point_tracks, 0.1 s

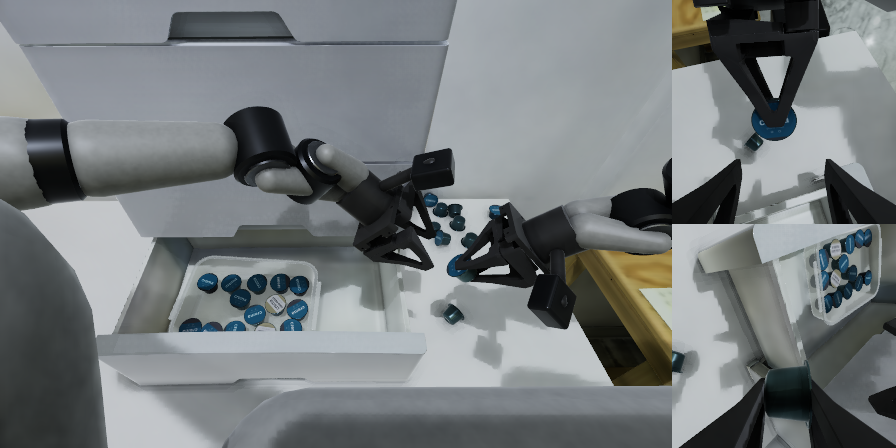R 184 63 461, -66 44 61, -72 -61 -33, 25. L 120 31 443, 75 58 30, -26 69 -67, 53. Base. Camera 596, 0 -70 -72
0: (561.4, 232.2, 0.388)
1: (478.0, 278.1, 0.468)
2: (459.1, 259.7, 0.453)
10: (359.8, 192.6, 0.406)
11: (423.5, 268.9, 0.418)
12: (427.7, 228.3, 0.468)
base: (0.000, 0.000, 0.000)

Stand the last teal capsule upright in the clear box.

0: (560.4, 234.5, 0.387)
1: (476.5, 279.9, 0.467)
2: (458.7, 262.7, 0.453)
10: (363.3, 192.9, 0.407)
11: (427.2, 269.3, 0.418)
12: (431.3, 228.0, 0.467)
